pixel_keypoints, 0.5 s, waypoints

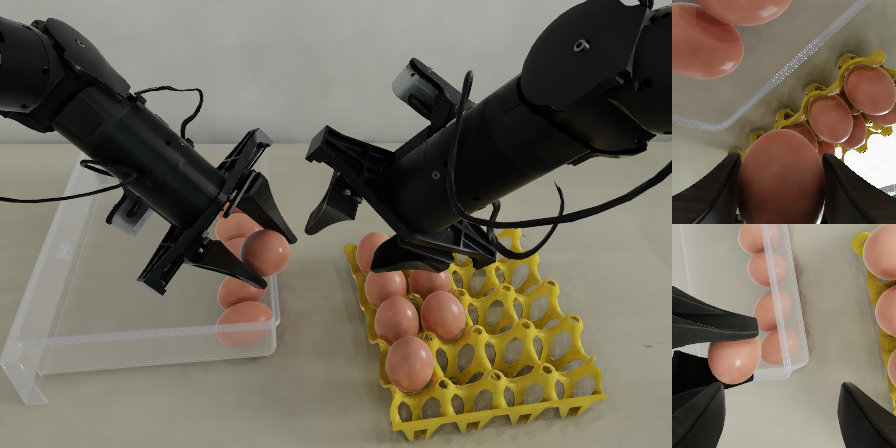R 14 11 439, -56 39 73, 80 49 35, 60. L -64 28 486, 64 61 46, 49 -79 37, 42. Camera 457, 1 -75 -66

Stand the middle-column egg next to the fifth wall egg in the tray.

R614421491454465462531537497 L328431458456495479442575465
